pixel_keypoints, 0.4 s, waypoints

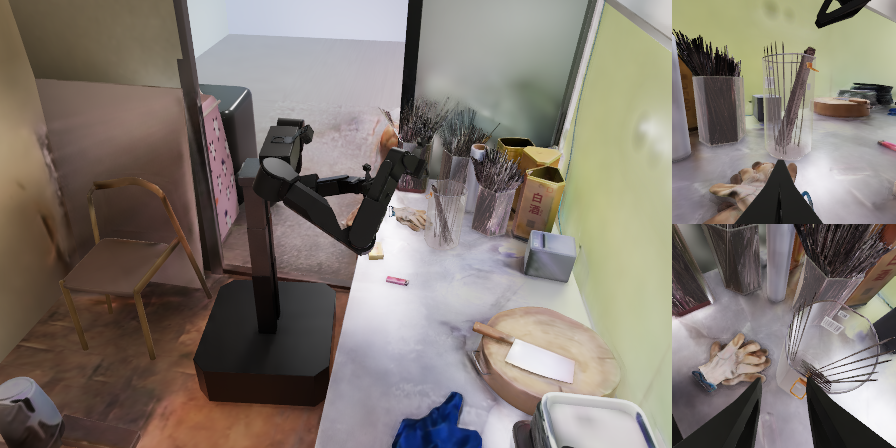R 322 -187 1874, 61 26 75, 67 34 -66, 35. L 213 -145 2137, 74 17 -65, -65 43 -63, 0. Base. Camera 1214, 0 -83 -56

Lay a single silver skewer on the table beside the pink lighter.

R570408500582423498591427502 B504502503
